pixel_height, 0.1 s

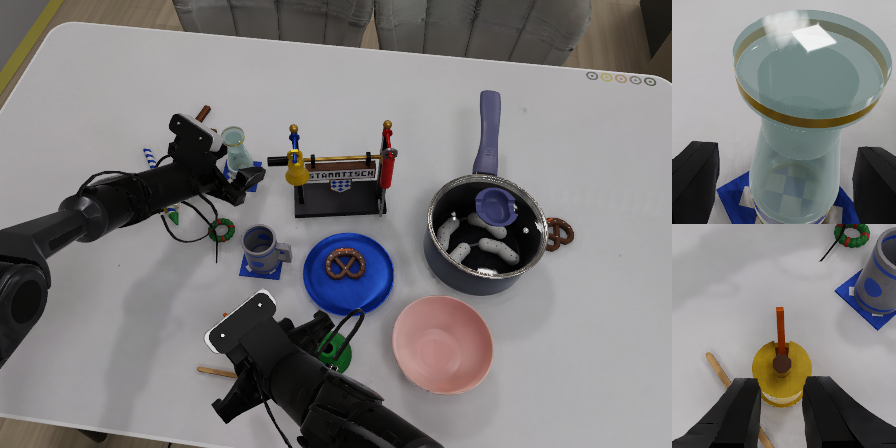R -100 602 173, -48 73 50, 73 1 68, 19. L -161 666 499, 56 50 66, 76 1 -65, 65. Camera 698, 0 87 50, 100 0 0

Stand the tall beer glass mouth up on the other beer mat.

R257348102500500499499 L240163030500500500501
